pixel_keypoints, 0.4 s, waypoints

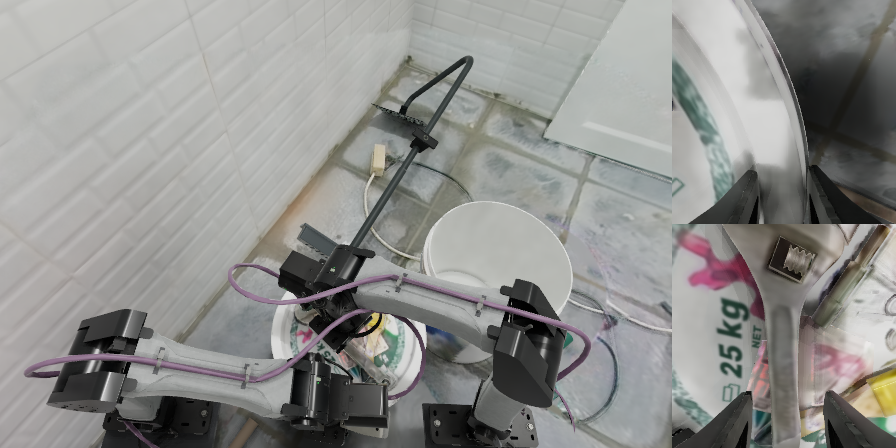R 12 207 758, 1 56 83, 70 -59 39, 36. L 2 333 723, 16 46 87, -18 89 -43, 24. Camera 1077, 2 -55 -84

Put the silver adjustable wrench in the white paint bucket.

R505639543495689538516655539 L489769500500784507502766493
